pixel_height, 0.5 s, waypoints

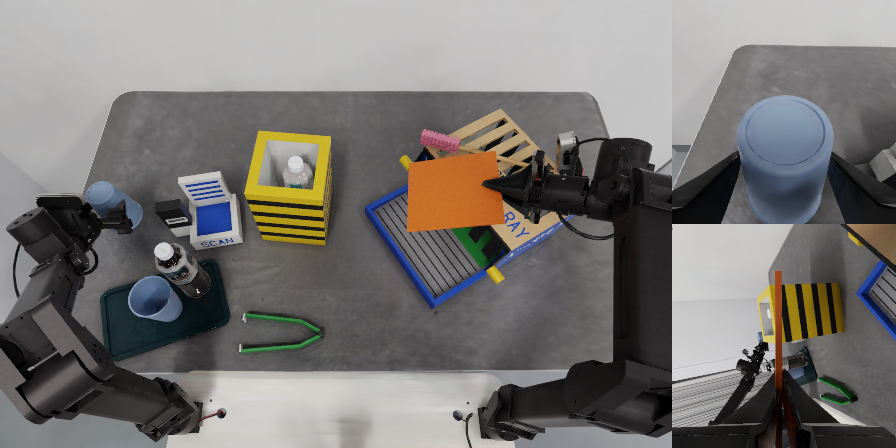R 250 573 343, -84 38 40, 33 93 -17, 4. L -486 759 405, -1 51 86, 100 -1 1, 67. Camera 893, 0 90 43, 100 0 0

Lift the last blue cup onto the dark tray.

R489186320500500500496 L106207135496495490495
